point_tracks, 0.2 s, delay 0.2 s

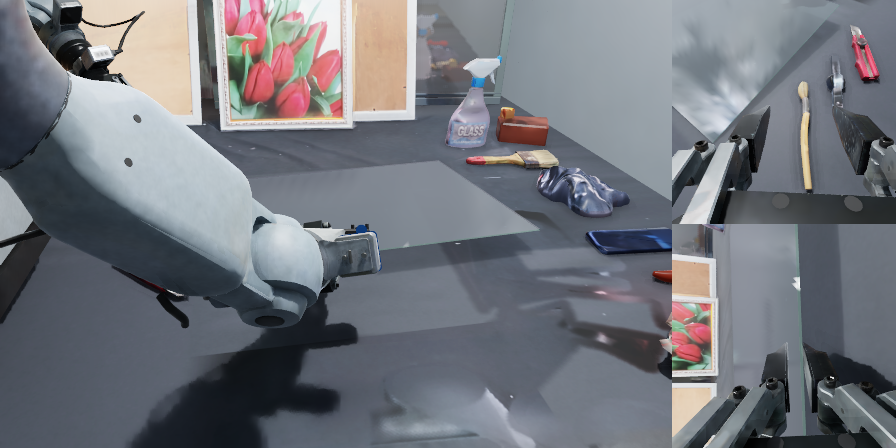R -3 42 782, 18 0 98, 13 99 -2, 12. L -368 -172 953, 62 76 -17, -64 38 -67, 50. Camera 460, 0 -87 -49
0: (315.7, 257.8, 0.664)
1: (332.3, 241.9, 0.782)
2: (335.1, 263.5, 0.782)
10: (94.2, 79.9, 0.973)
11: (112.7, 133.0, 0.929)
12: (147.8, 123.1, 0.976)

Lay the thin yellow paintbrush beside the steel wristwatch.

0: (315.9, 276.8, 0.671)
1: (332.2, 255.0, 0.790)
2: (335.9, 285.5, 0.788)
10: (93.9, 79.9, 0.973)
11: (112.1, 133.2, 0.929)
12: (147.8, 123.1, 0.976)
